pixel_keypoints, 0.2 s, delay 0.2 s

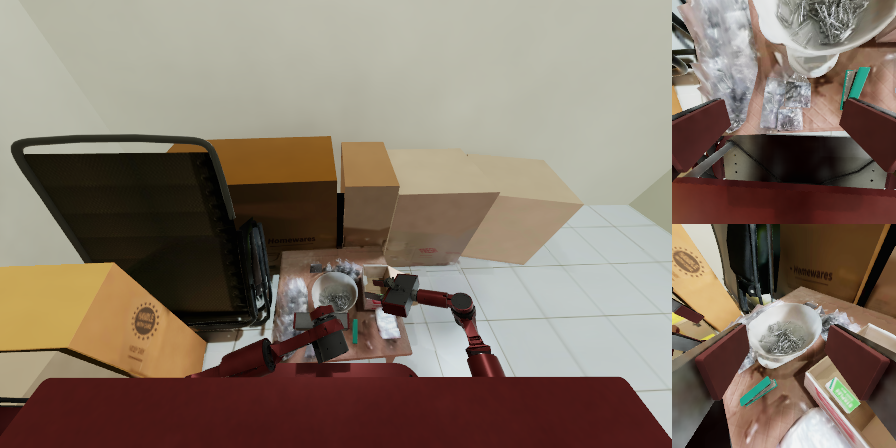R 133 236 831, -81 3 58, 52 -43 74, 63. L -50 347 781, -6 49 87, 100 3 5, 92. Base. Camera 949, 0 -71 -70

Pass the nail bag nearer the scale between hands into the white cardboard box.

R568607508531611482537587476 L486645500501651500470651500 B500500500
